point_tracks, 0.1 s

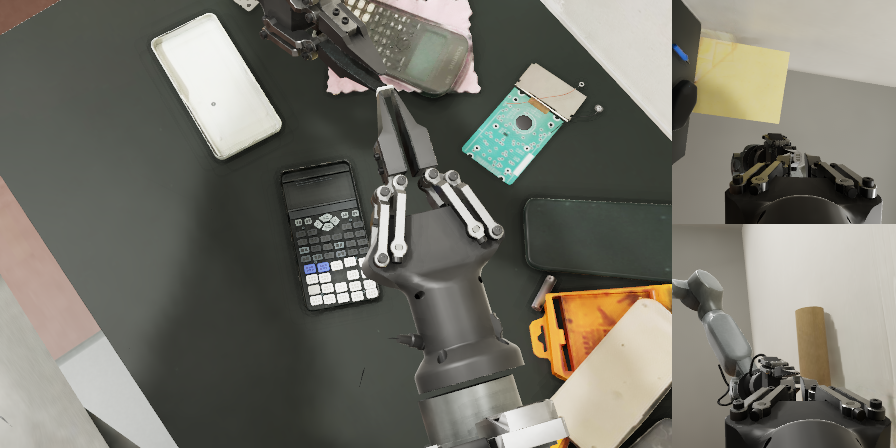R 36 -80 647, -27 -95 19, 95 -23 19, 10. L 25 -103 659, 61 68 -41, 3 -54 -84, 17. Camera 949, 0 -35 -94
0: (440.7, 276.1, 0.624)
1: (368.4, 109.3, 0.644)
2: (410.2, 100.1, 0.650)
10: (270.7, -27.7, 0.708)
11: (375.3, 54.1, 0.643)
12: (371.7, 90.8, 0.674)

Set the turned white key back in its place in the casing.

0: (440.7, 276.1, 0.624)
1: (372.3, 108.4, 0.645)
2: (406.2, 101.0, 0.649)
10: (271.9, -23.9, 0.706)
11: (377.0, 58.8, 0.641)
12: (373.3, 95.1, 0.672)
